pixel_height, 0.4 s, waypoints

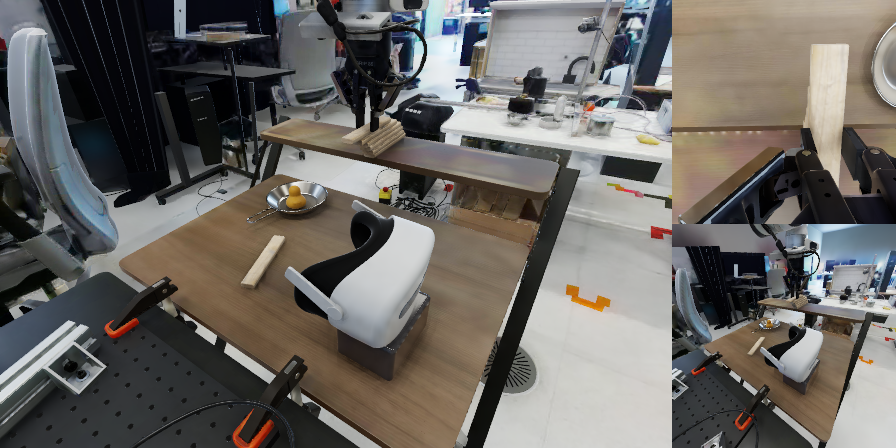R 49 202 638, 0 100 -1, -82 0 57, 23. Camera 404, -2 55 84, 100 4 0

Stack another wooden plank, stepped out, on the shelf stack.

R367123203500499500524
